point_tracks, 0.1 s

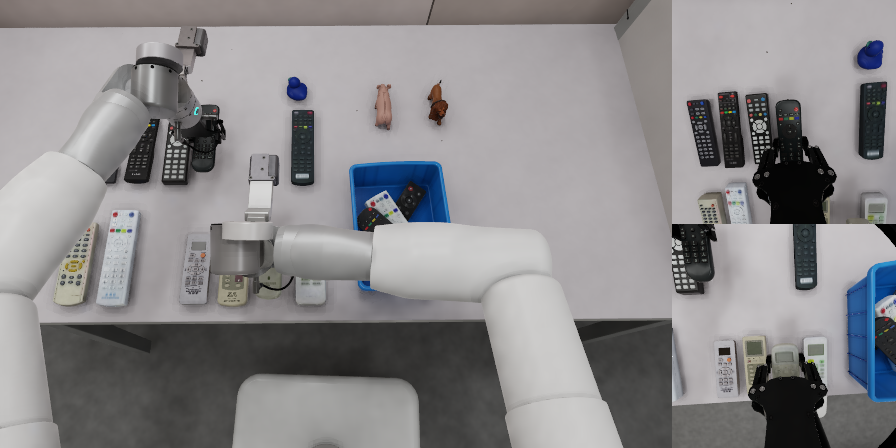R -115 34 825, -4 -1 100, 100 -1 4, 49. L -247 -164 894, -4 12 99, 100 1 4, 42. Camera 849, 3 -36 -93
0: (261.2, 247.3, 0.705)
1: (249.5, 243.4, 0.823)
2: (289.6, 243.1, 0.826)
10: (187.9, 115.4, 0.775)
11: (221.6, 137.4, 0.896)
12: (188.3, 136.9, 0.893)

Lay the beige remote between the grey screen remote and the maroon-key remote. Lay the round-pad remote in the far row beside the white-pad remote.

0: (262.4, 250.2, 0.711)
1: (262.2, 244.8, 0.830)
2: (277.7, 244.7, 0.831)
10: (188.9, 117.2, 0.782)
11: (210.9, 138.4, 0.901)
12: (200.3, 138.2, 0.901)
